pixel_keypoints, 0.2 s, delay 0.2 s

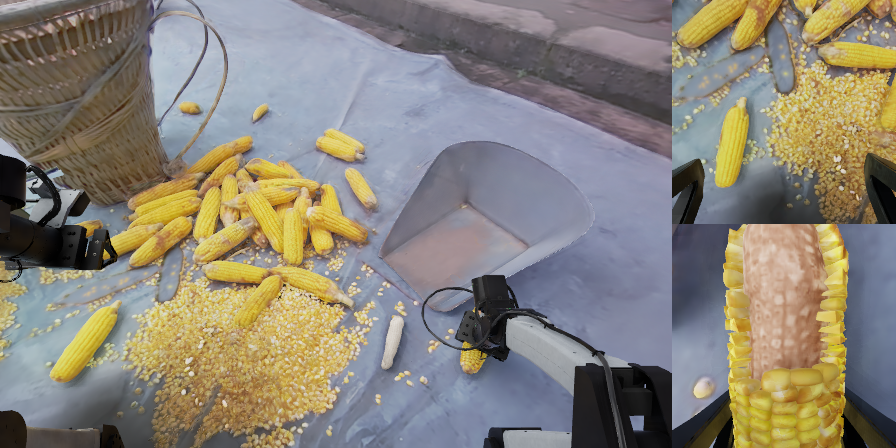R 332 266 821, 19 38 90, 87 37 -34, 58. L -446 57 620, -3 28 96, 100 1 3, 98. Camera 798, 2 -70 -72

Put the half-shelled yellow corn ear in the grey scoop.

R658657452631655457664678458 L193525500
